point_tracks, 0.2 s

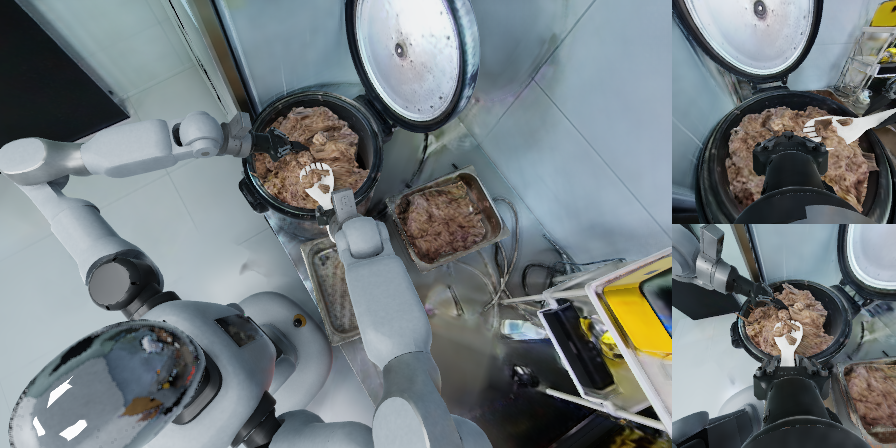R -24 -51 951, -24 -30 93, 95 -27 16, 35. L -83 -213 1031, 78 -4 63, 25 94 -25, 0. Camera 1219, 0 -27 -96
0: (337.8, 217.4, 0.840)
1: (316.4, 207.3, 0.947)
2: (336.7, 201.8, 0.955)
10: (268.3, 143.9, 0.956)
11: (307.3, 151.3, 1.029)
12: (305.7, 145.0, 1.034)

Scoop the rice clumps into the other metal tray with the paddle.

0: (336.7, 213.2, 0.844)
1: (321.9, 201.8, 0.953)
2: (329.3, 199.8, 0.956)
10: (267.1, 146.7, 0.955)
11: (306.3, 153.9, 1.027)
12: (304.7, 147.6, 1.032)
